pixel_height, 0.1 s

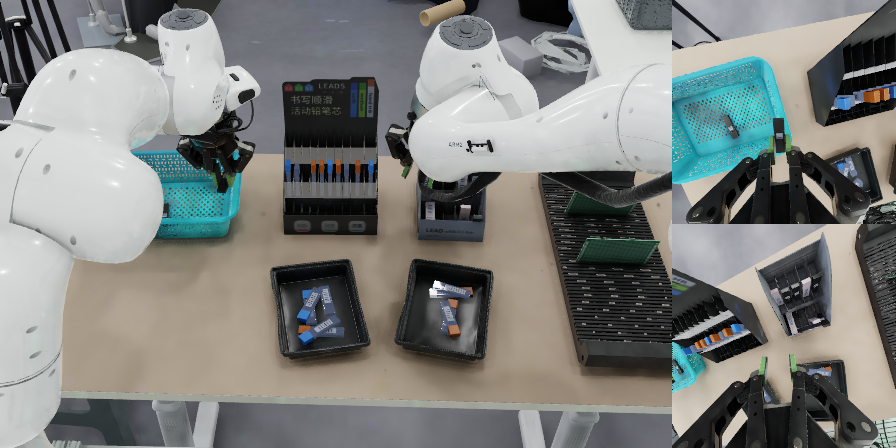R 140 799 995, -8 94 34, 92 20 -33, 33. L -197 850 1047, 6 98 18, 98 -3 -18, 15. Camera 968, 0 68 74, 100 0 0

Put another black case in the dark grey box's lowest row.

R404171174492506506501 L236182121507510499485
